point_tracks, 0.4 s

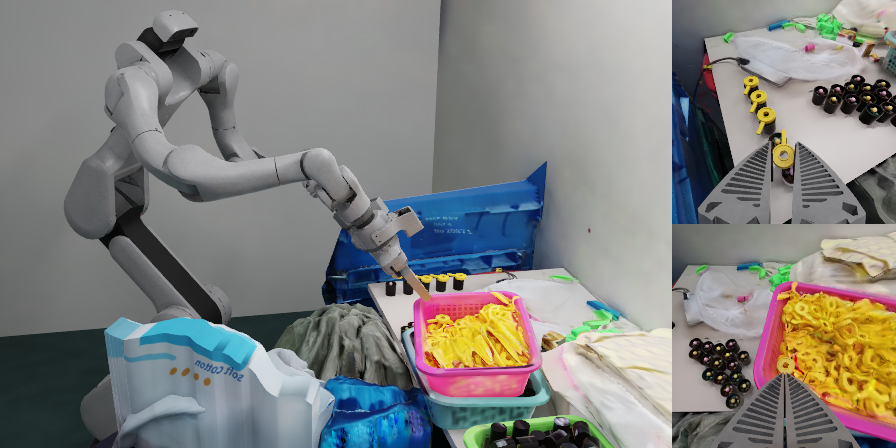R 203 162 1679, 59 71 38, 18 34 -92, 0. L 173 130 2079, 64 76 9, -27 33 -91, 29. Camera 907, 0 -94 -34
0: (395.8, 258.6, 1.634)
1: (424.0, 293.4, 1.688)
2: (426.5, 297.2, 1.670)
10: (370.2, 237.8, 2.069)
11: (395.8, 273.5, 2.057)
12: (399.1, 266.9, 2.101)

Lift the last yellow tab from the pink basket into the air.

0: (399.9, 259.3, 1.635)
1: (428.3, 294.1, 1.688)
2: (430.9, 297.8, 1.670)
10: (373.0, 238.4, 2.070)
11: (398.7, 273.7, 2.061)
12: (401.6, 267.9, 2.099)
